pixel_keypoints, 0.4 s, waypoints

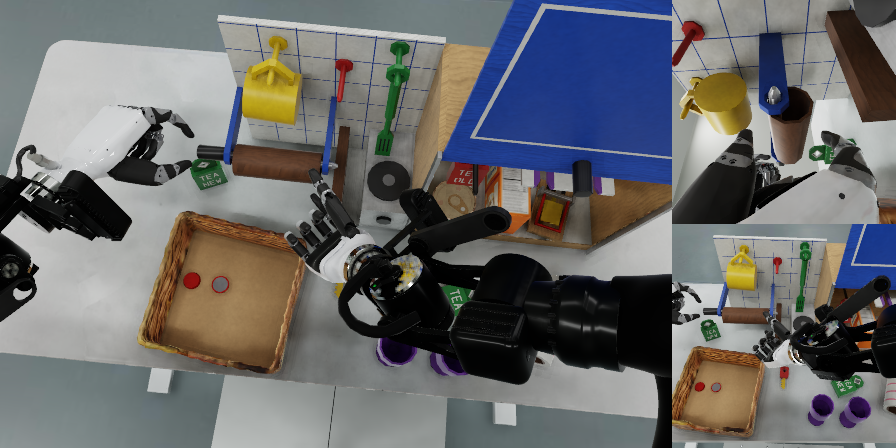R -30 -51 680, -43 -84 34, -4 39 92, 57, tips -3 130 205, 0 188 209, -19 118 166, -41 124 160, -62 131 156. L -194 -98 670, 77 2 64, 11 -99 -10, 30, tips 13 119 201, 14 168 216, 27 115 170, 49 119 164, 70 124 158. Camera 757, 1 -32 -95

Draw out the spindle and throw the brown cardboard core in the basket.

R516553514476419510477460516t500501500i500500500m500500500 L257373500356358500352421501t500501500i500499500m500500500
